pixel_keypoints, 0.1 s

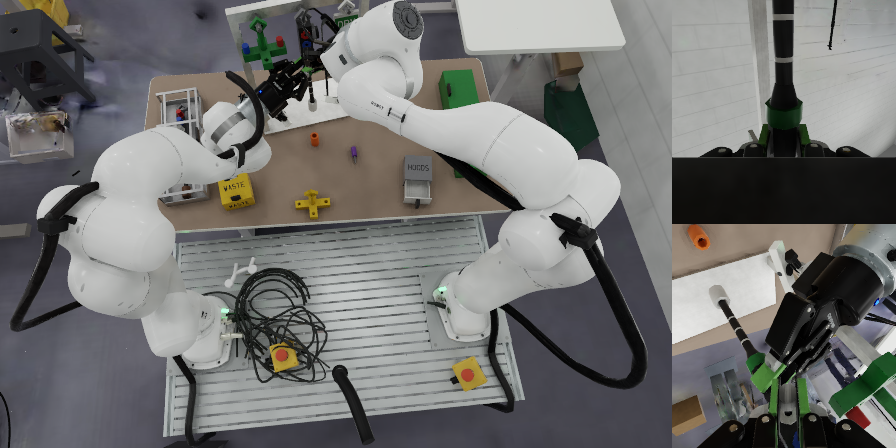R -58 -393 964, -54 -9 84, -84 4 -54, 16. L -78 -429 1029, 74 -67 2, -65 -71 26, 26. Camera 1127, -1 -34 -94

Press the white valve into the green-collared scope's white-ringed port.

R502242502479263497473261506 L438305500468257497473264503
